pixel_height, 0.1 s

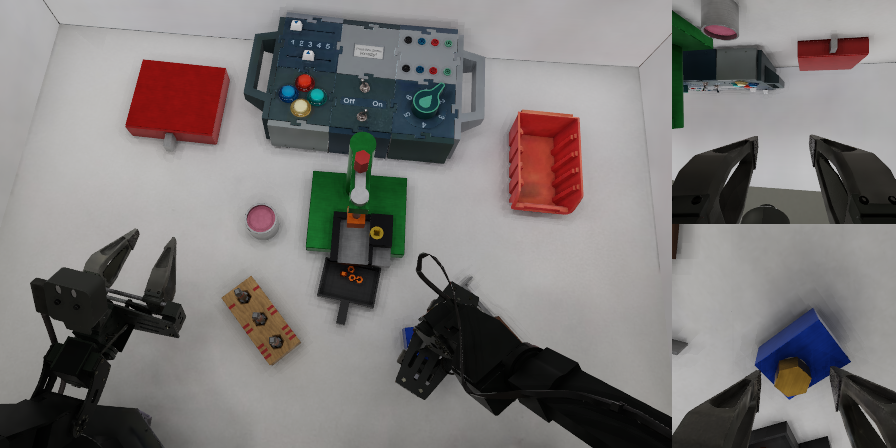R 140 721 41, 0 100 0, -53 0 -85, 47. L -225 590 154, 23 31 92, -97 0 24, 45. Camera 774, 1 96 29, 100 -1 0

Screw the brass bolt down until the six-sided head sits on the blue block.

R424340053500437501501 L152243184500500500501
